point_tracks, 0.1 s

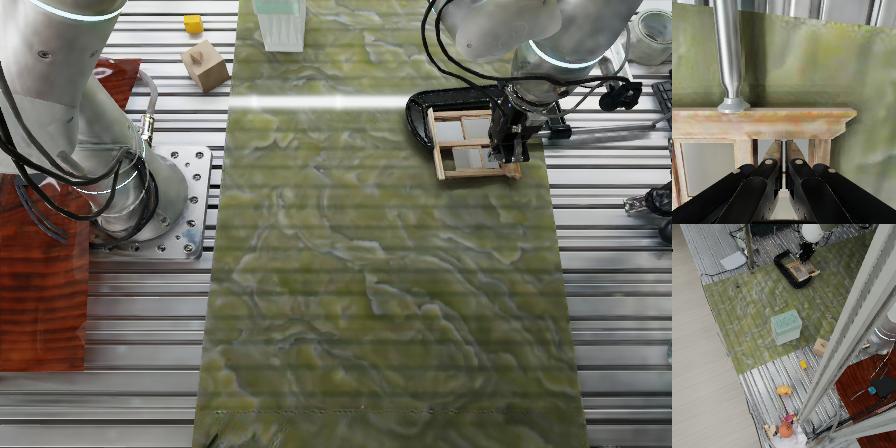R 290 -125 899, 1 35 94, 9 93 -35, 0. Camera 818, 0 -35 -94
0: (515.8, 119.7, 0.786)
1: (493.2, 150.8, 0.902)
2: (495.4, 160.4, 0.895)

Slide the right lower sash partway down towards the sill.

0: (502.3, 121.6, 0.788)
1: (480.9, 152.7, 0.904)
2: (483.1, 162.3, 0.896)
